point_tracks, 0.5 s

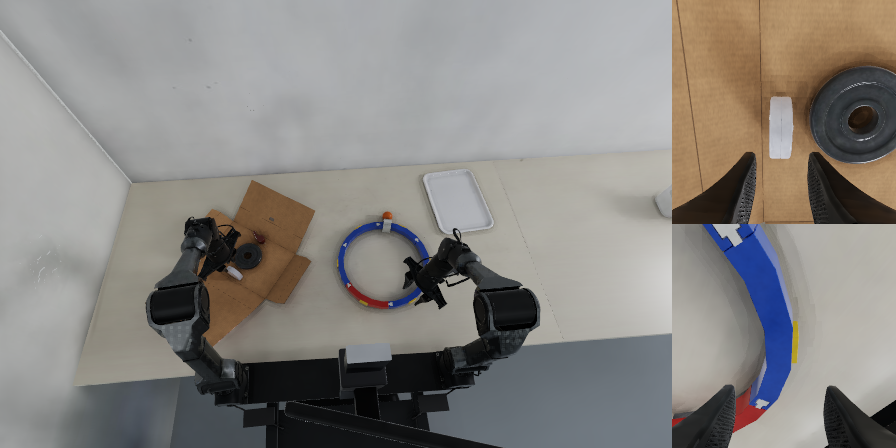R 229 207 1021, -30 62 72, 52 74 -42, 51. L -330 121 1045, 1 48 88, 49 -76 42, 30. Camera 1070, 0 -49 -87
0: (433.8, 272.6, 0.934)
1: (406.0, 283.8, 1.036)
2: (420.8, 303.7, 1.006)
10: (214.7, 247.1, 0.940)
11: (232.4, 257.3, 1.055)
12: (222.1, 270.6, 1.034)

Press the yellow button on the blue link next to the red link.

0: (433.9, 272.1, 0.937)
1: (406.2, 282.8, 1.039)
2: (420.9, 302.6, 1.010)
10: (214.7, 247.1, 0.939)
11: (232.4, 257.1, 1.055)
12: (222.0, 270.6, 1.034)
